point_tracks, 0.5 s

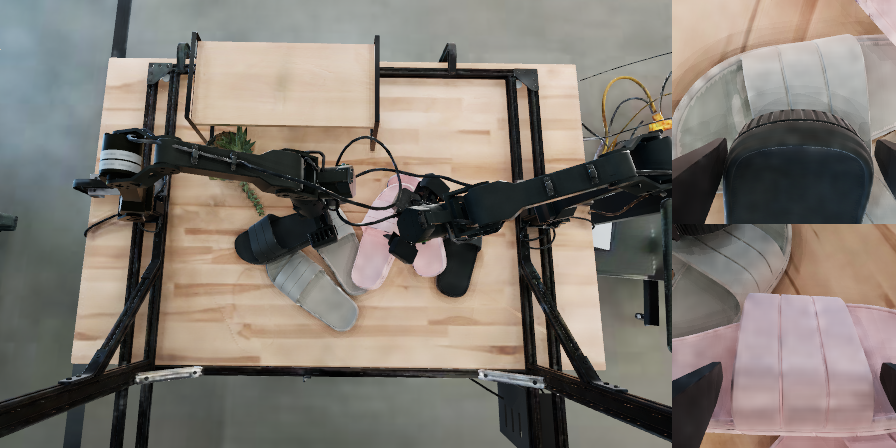R 130 -9 874, -47 0 88, 47 -85 25, 80. L -33 -6 915, 22 38 90, 30 85 -43, 80. Camera 978, 1 -18 -98
0: (436.0, 219.3, 0.768)
1: (386.9, 239.9, 0.862)
2: (407.1, 200.2, 0.887)
10: (306.0, 197.7, 0.807)
11: (327.6, 240.8, 0.893)
12: (315.1, 202.6, 0.936)

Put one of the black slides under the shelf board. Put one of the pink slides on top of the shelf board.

0: (432.5, 219.5, 0.776)
1: (389.9, 228.6, 0.876)
2: (398.8, 211.3, 0.887)
10: (304.2, 200.3, 0.813)
11: (322.2, 232.3, 0.912)
12: (316.5, 214.6, 0.931)
